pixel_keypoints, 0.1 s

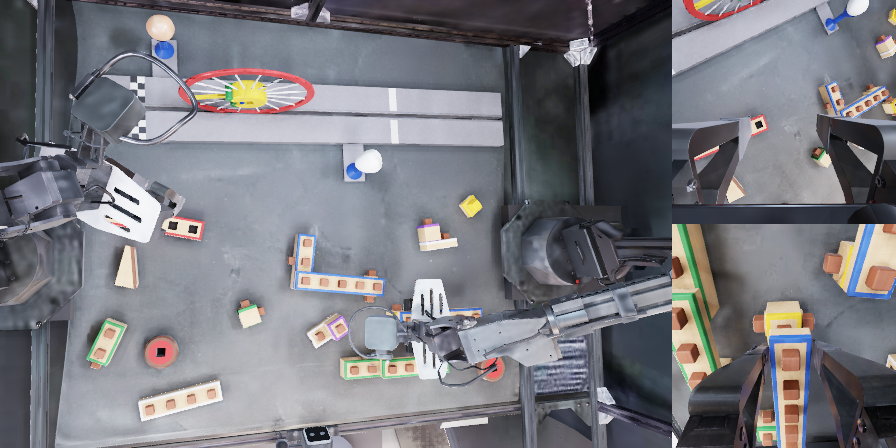R 127 169 863, -26 6 96, -1 -100 6, 31. L -212 -38 592, 31 -13 94, 87 45 -22, 49. Camera 870, 27 -7 -96

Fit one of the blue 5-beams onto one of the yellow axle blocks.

R604662496572656497571638495 L244466500348473499300434501
